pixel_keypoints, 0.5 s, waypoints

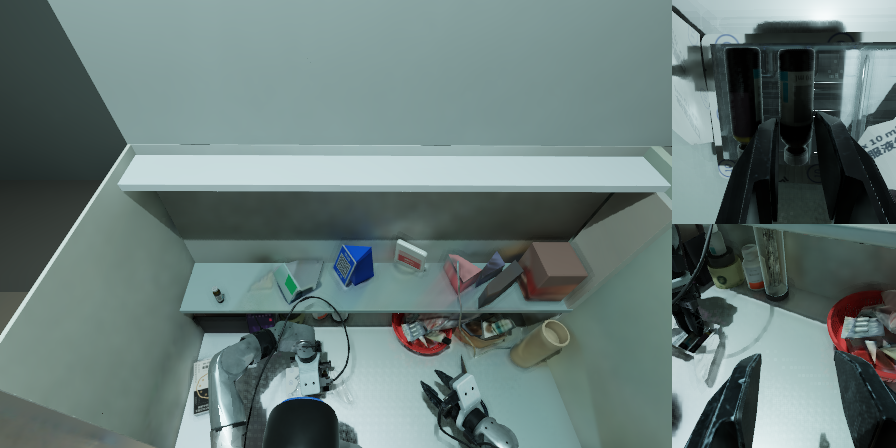R 214 350 753, -52 -36 78, 85 -33 41, 39. L -59 420 921, 12 80 59, -99 15 -1, 17. Camera 990, 1 -65 -76

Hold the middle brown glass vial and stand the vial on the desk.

R639797500586740502603722498 L471683470473722472483720472
